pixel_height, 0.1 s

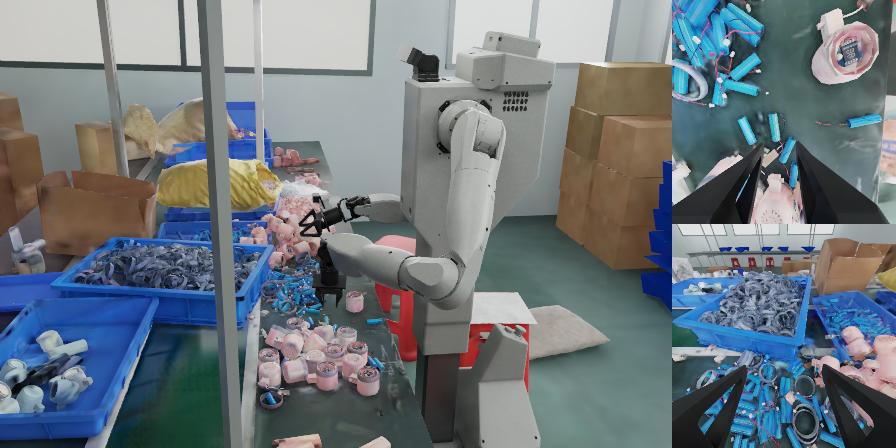R -120 741 1984, -93 36 -10, -11 0 99, 89. L -19 873 1662, 1 98 19, 100 1 -7, 38. Camera 947, 0 34 94, 100 0 0

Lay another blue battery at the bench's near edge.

L329306064499486500501
